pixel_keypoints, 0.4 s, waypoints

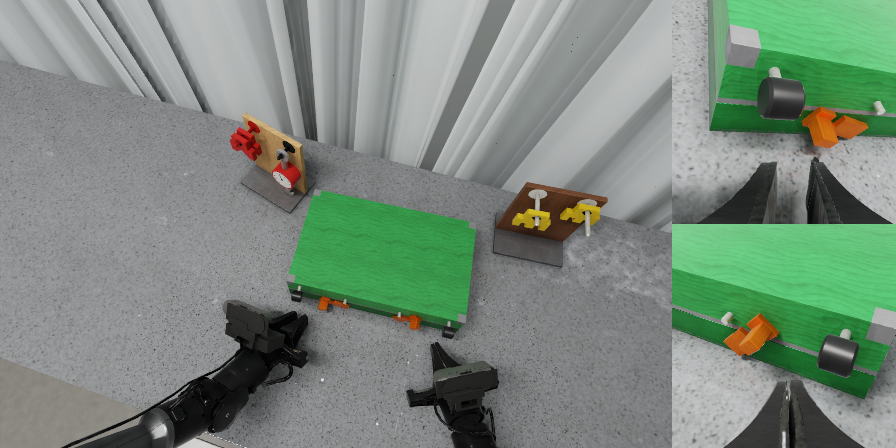R 172 218 735, -17 -61 77, 98 -18 8, 0. L -71 174 773, 55 -39 73, 83 20 -52, 19. Camera 807, 0 -45 -89

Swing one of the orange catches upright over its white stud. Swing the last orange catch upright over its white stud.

R625781511592685509603681509 L418701508468641513459636501
